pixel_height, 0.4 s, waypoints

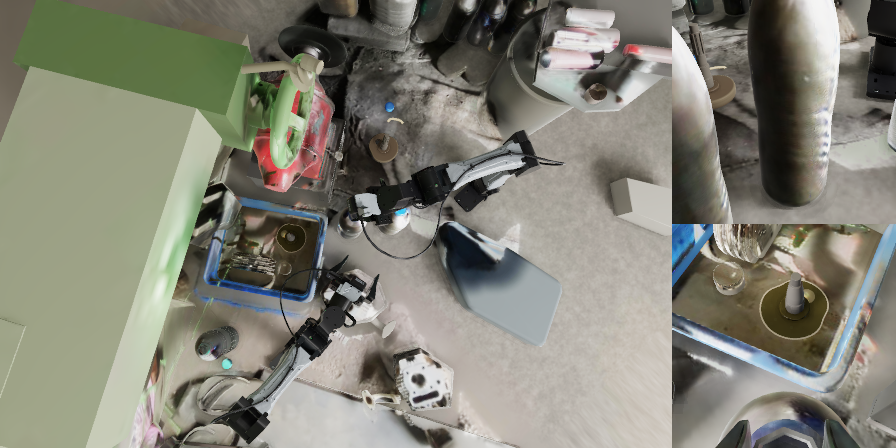R 50 1230 196, -75 64 -19, -25 -1 97, 25. L 68 1293 53, 51 20 83, 85 1 -53, 97. Camera 1502, 0 99 14, 100 0 0

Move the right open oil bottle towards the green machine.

R356215269500499498538 L361269209500500500501
